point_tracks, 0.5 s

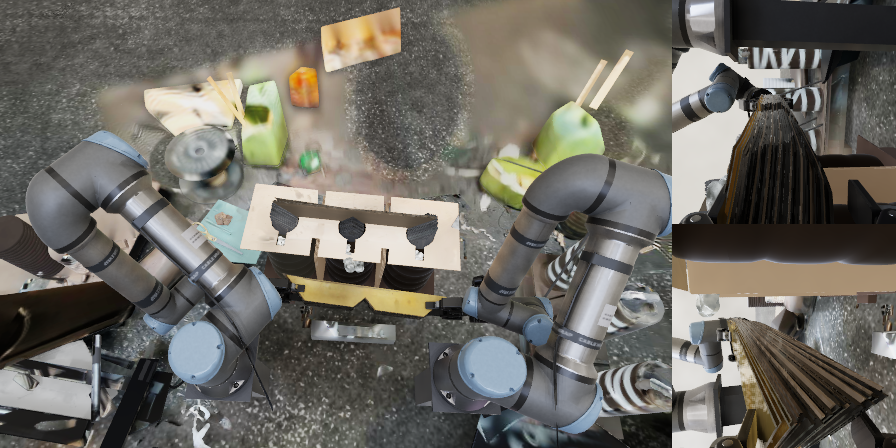R 271 249 1163, -97 4 25, 24 47 85, 66. L -95 207 1178, 99 10 3, -7 48 88, 79. Camera 1061, -1 -46 -89
0: (471.1, 309.4, 1.133)
1: (427.5, 304.3, 1.126)
2: (428.7, 312.8, 1.199)
10: (263.8, 289.8, 1.175)
11: (304.0, 298.7, 1.222)
12: (304.1, 288.0, 1.135)

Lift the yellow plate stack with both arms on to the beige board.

0: (475.5, 306.2, 1.095)
1: (430.7, 302.5, 1.107)
2: (431.3, 307.2, 1.146)
10: (262.3, 285.2, 1.138)
11: (303.8, 292.7, 1.167)
12: (303.7, 285.8, 1.115)
